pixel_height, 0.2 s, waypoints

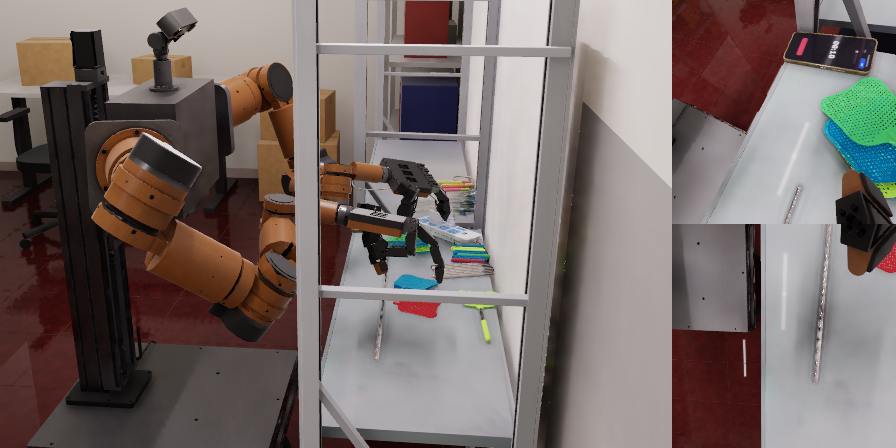R 140 707 1614, 0 100 0, -69 0 72, 112, tips -95 -59 161, -150 -177 144, -125 -198 142, -37 -90 43, -19 -109 35. L 224 762 2118, -17 98 11, 50 0 87, 124, tips -93 55 162, -159 187 138, -135 210 134, -37 90 43, -19 109 34. Camera 851, 0 34 94, 100 0 0

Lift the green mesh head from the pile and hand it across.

R397272144500500500499i499499500m500500500r500500500l500500500 L409221082505495506499t500501500i500500500m500500500r500500501l500500501
